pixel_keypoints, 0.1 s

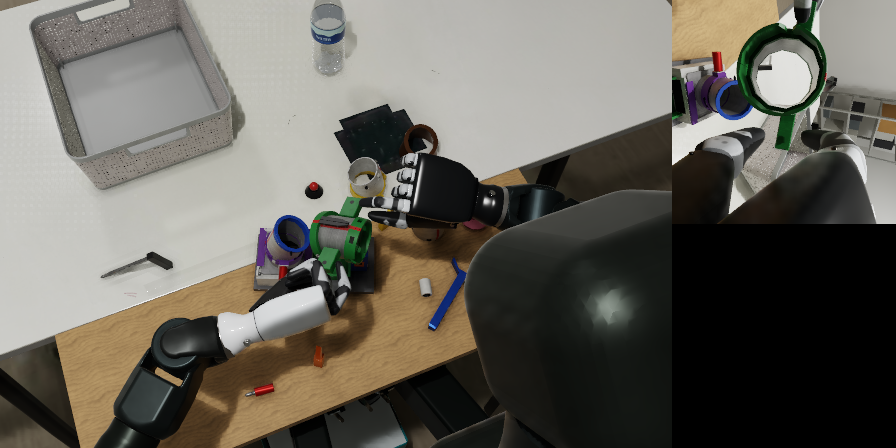R 42 -21 995, -91 17 37, -41 -42 -81, 27, tips -21 50 217, -14 93 210, -21 60 145, -42 70 137, -64 81 133. L -10 52 966, 45 -57 69, 88 15 -45, 23, tips 24 95 184, 18 140 182, 26 99 132, 45 106 120, 66 117 112. Camera 1107, 0 -48 -88

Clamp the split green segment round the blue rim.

R605455505528488501517468505t500500500i500500500 L449643500500559505486555495t500500500i500500500
